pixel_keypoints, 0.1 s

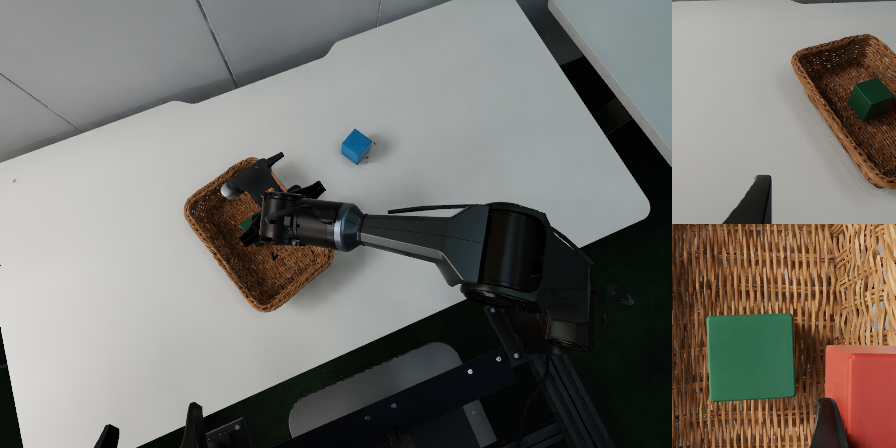R -101 -24 671, -16 -7 98, 81 -57 9, 49. L -219 240 423, -16 -69 71, 97 -24 -1, 98. Camera 768, 0 -24 -97

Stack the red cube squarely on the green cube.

R440492481427498484447477483 L291918500
